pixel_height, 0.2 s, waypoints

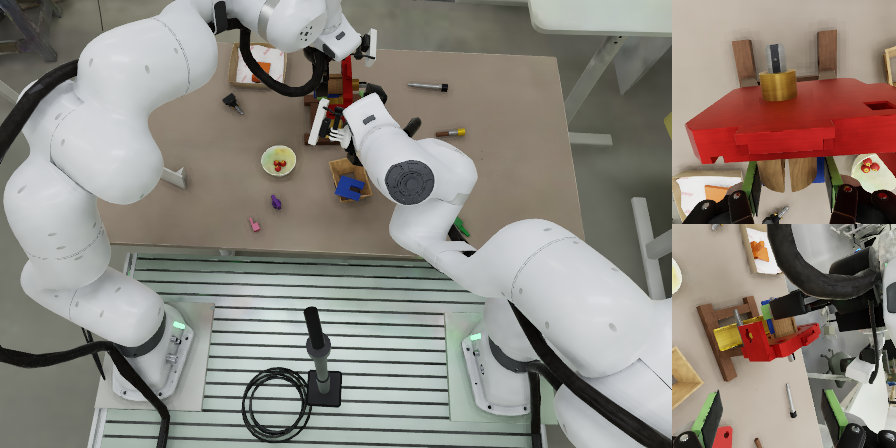R 53 841 587, -18 62 77, 25 -72 64, 88. L -22 932 732, 1 100 1, 3 1 -100, 60. Camera 1076, 1 92 38, 100 -1 0

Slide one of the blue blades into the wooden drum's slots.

R358116235 L324085145500500500459
